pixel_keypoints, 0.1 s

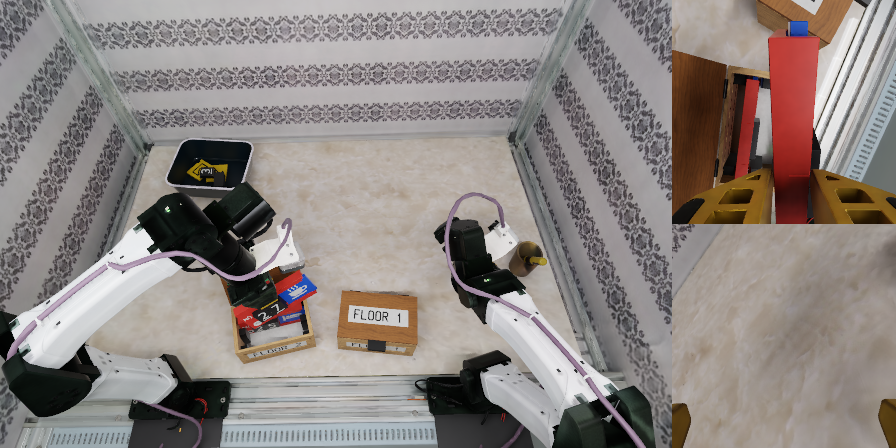R 282 45 872, 28 -29 92, 64 76 5, 90. L -120 118 708, 34 52 79, 38 69 -62, 16. Camera 893, -3 -56 -83

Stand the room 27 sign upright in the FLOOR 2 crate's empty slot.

R631564501612503503647564501 L400575524429621538427606521
